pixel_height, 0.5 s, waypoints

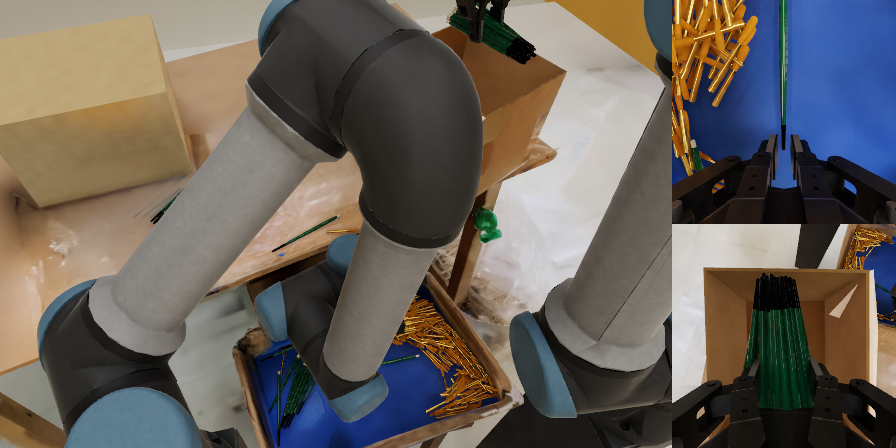R 238 440 726, 13 98 -16, -79 0 -62, 36. L 33 906 361, 3 98 -18, 17 -18 -97, 13. Camera 969, 0 80 60, 100 0 0

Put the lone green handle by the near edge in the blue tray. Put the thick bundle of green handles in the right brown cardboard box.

R469092400500500500464 L348319182504492501548
